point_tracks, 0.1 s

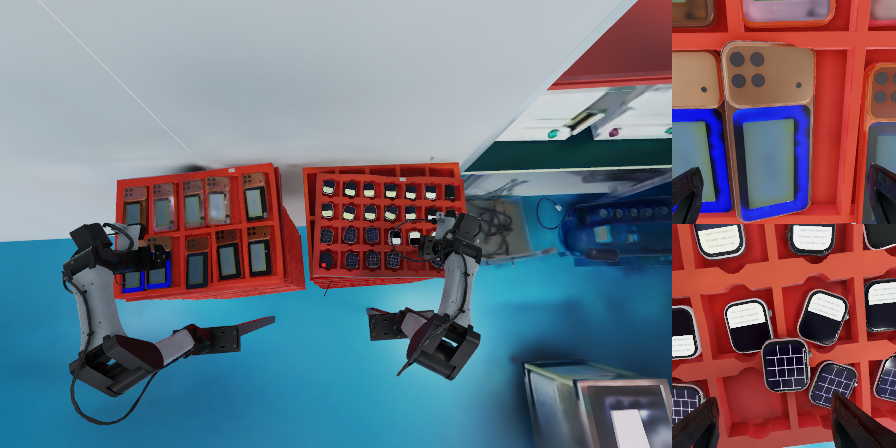R 297 71 1006, -6 0 100, 99 11 6, 69. L -552 101 947, -1 3 100, 99 -13 2, 98. Camera 1063, 0 -22 -97
0: (446.4, 249.8, 0.886)
1: (417.1, 245.2, 1.003)
2: (444.7, 248.1, 1.009)
10: (122.2, 261.5, 0.827)
11: (168.8, 255.5, 0.948)
12: (128.7, 260.7, 0.946)

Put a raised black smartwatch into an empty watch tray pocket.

0: (444.6, 250.3, 0.922)
1: (416.5, 244.9, 1.039)
2: (443.0, 247.4, 1.044)
10: (126.0, 263.1, 0.858)
11: (170.3, 257.6, 0.980)
12: (131.1, 262.1, 0.976)
